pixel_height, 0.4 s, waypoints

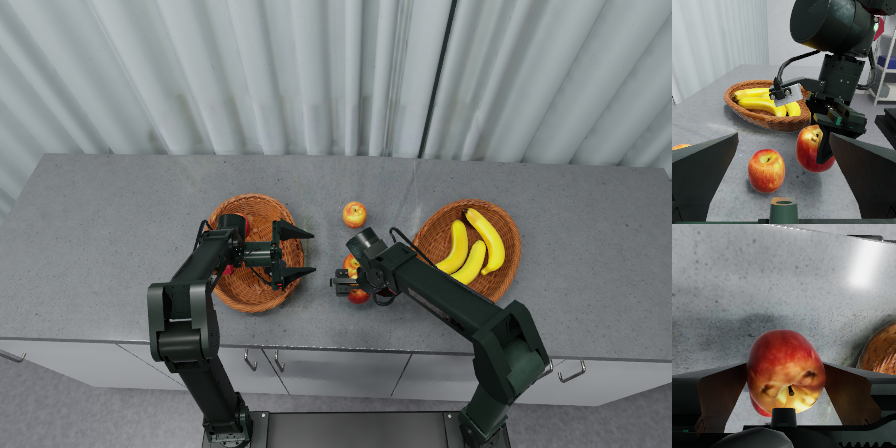R 37 883 391, -24 95 22, -97 -23 -8, 67. L -74 788 439, 99 9 8, 8 0 -100, 83. Camera 976, -2 84 55, 100 2 0

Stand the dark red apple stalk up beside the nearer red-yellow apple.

R358290083502499501460 L309252190500499499501
